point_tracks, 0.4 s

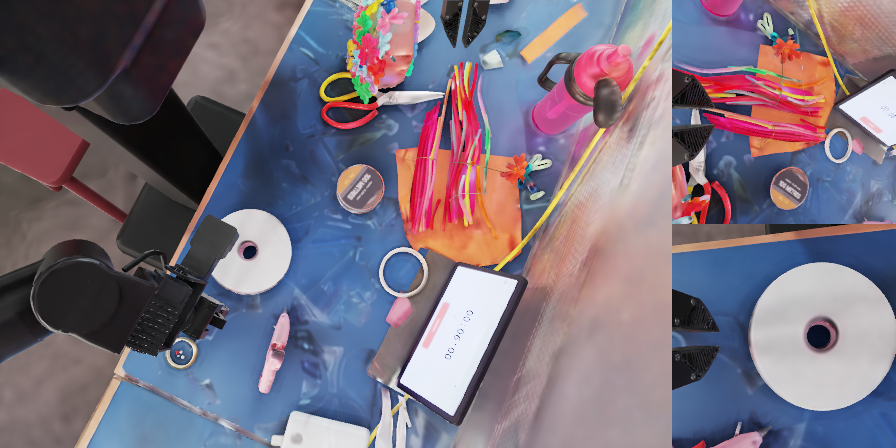R -206 139 799, 0 18 98, 88 47 -9, 12. L 195 -295 756, 1 71 71, -100 1 0, 14. Camera 875, 0 -18 -98
0: (190.3, 307.3, 0.681)
1: (203.6, 303.1, 0.800)
2: (220.4, 312.5, 0.797)
10: (475.2, -48.3, 0.671)
11: (449.2, 36.4, 0.755)
12: (470.9, 36.2, 0.756)

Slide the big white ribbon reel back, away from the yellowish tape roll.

0: (197.3, 302.0, 0.690)
1: (209.0, 299.0, 0.810)
2: (226.1, 307.9, 0.807)
10: (475.2, -48.4, 0.671)
11: (448.9, 36.3, 0.755)
12: (471.2, 36.1, 0.756)
